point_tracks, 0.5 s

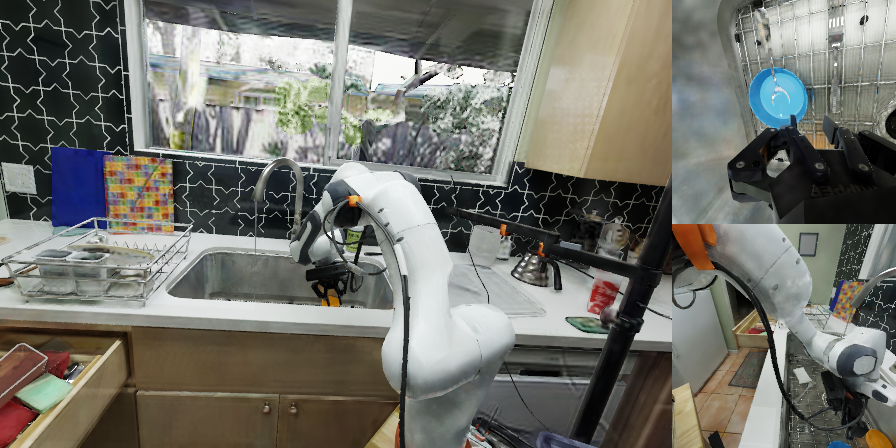R -5 294 1218, 21 94 26, -97 19 13, 42. Camera 505, 10 -95 -28
0: (327.5, 273.8, 1.187)
1: (342.6, 301.4, 1.214)
2: (326.5, 304.0, 1.222)

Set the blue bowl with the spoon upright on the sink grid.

0: (329.0, 240.0, 1.142)
1: (351.1, 268.5, 1.166)
2: (321.8, 273.6, 1.179)
